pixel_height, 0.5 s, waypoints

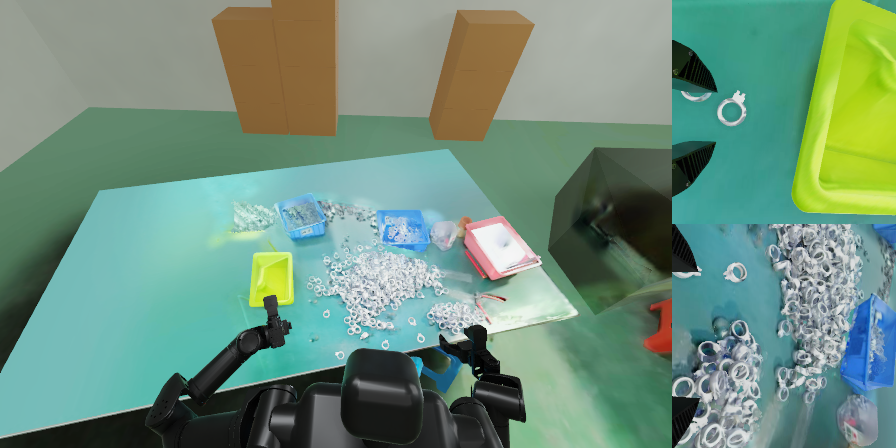R 440 1089 397, -17 61 78, 98 0 21, 94. L -235 1152 438, -12 91 40, 96 0 28, 42. Camera 1196, 0 75 66, 100 0 0

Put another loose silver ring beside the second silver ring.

L325312056501557500514
